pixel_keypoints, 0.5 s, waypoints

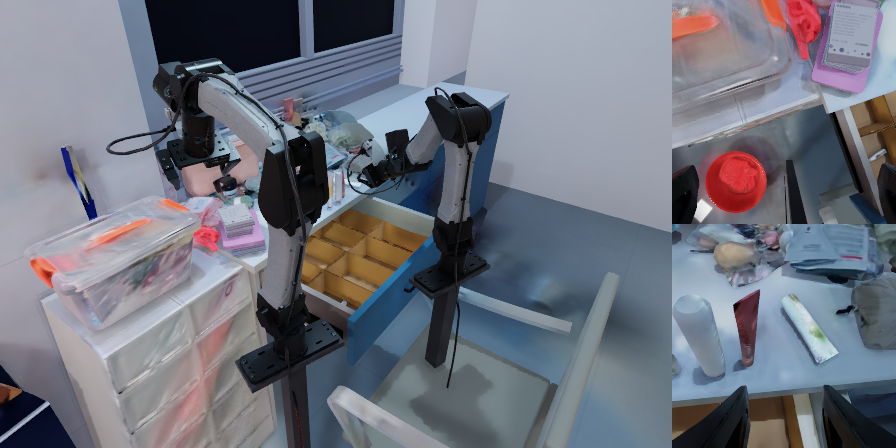R 92 -155 1370, -55 6 83, 69 -52 50, 43. L -281 -97 889, -24 55 80, 82 -32 47, 98. Camera 702, 0 -84 -54

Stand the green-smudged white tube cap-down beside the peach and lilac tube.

R554398575523432536527417552 L364368500
